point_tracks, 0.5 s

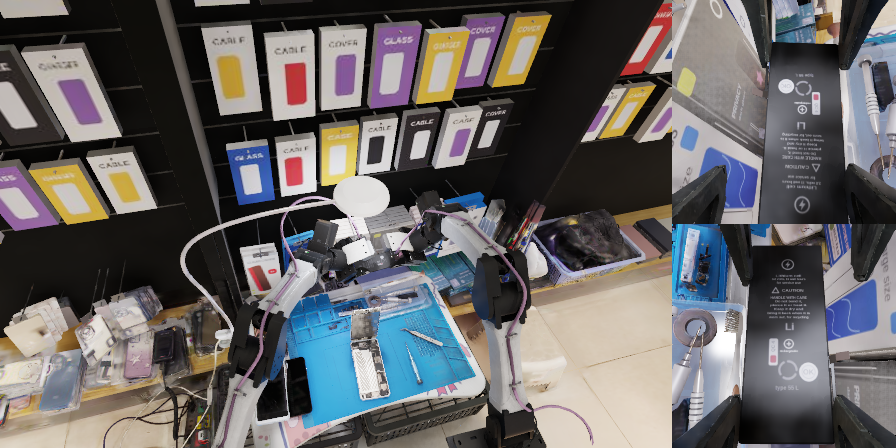R 161 97 1104, -63 49 60, -25 -87 43, 46. L 74 108 1097, 70 11 71, 30 85 -43, 61. Camera 1000, 0 -68 -74
0: (423.6, 238.5, 1.031)
1: (395.3, 268.1, 1.089)
2: (388.0, 247.5, 1.118)
10: (332.2, 259.9, 1.012)
11: (366.5, 274.4, 1.079)
12: (357.1, 249.2, 1.114)

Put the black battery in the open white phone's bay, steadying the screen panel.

0: (442.7, 251.9, 0.991)
1: (408.8, 274.9, 1.060)
2: (406.3, 256.4, 1.085)
10: (308.4, 266.1, 0.961)
11: (348.7, 282.0, 1.015)
12: (340.9, 257.2, 1.055)
